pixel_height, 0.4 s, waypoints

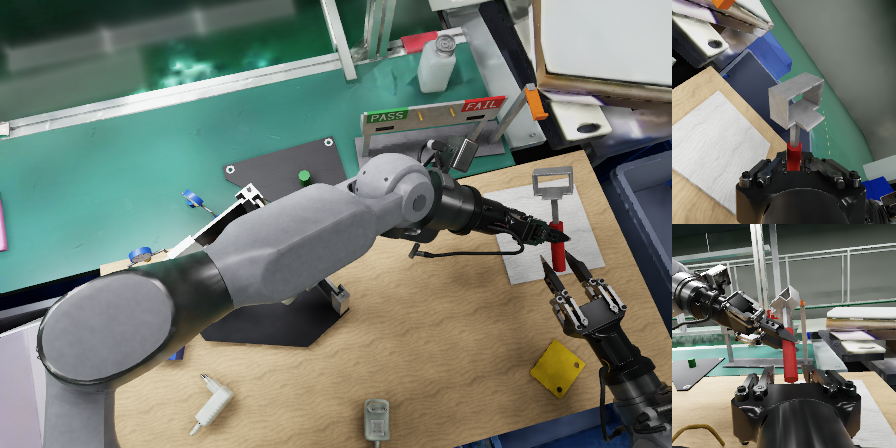R 341 662 144, -38 10 92, 93 5 38, 36. L 339 636 173, 92 39 -10, 27 -79 -55, 18. Camera 768, 0 96 29, 100 0 0

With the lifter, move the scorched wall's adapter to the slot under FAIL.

R556258105499500500464 L560237133500500500482
